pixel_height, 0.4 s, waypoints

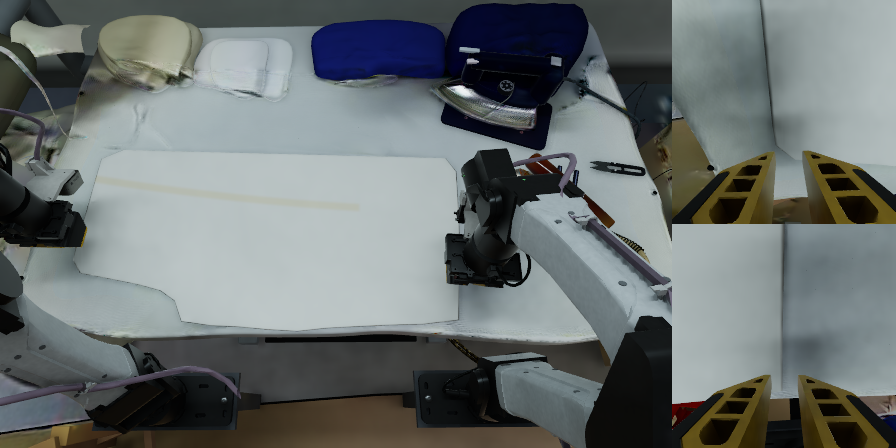R 209 650 182, 2 100 -7, 100 -2 -9, 19. L -445 652 245, 3 100 -5, 100 -3 -2, 19. Camera 699, 0 92 39, 100 0 0

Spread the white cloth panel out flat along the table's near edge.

R457250134507502501499 L054211136505500504499
